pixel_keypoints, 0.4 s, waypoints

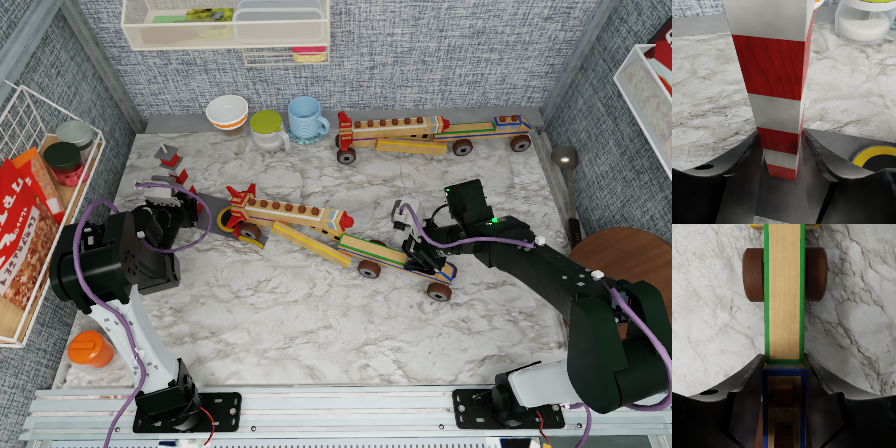R 156 73 870, -66 17 73, 34 -80 50, 32. L -358 -68 987, 11 -81 58, 99 9 -7, 30. Camera 859, -2 -54 -84

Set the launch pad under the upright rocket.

R603531511556548518558537500 L336519500362459500344457500
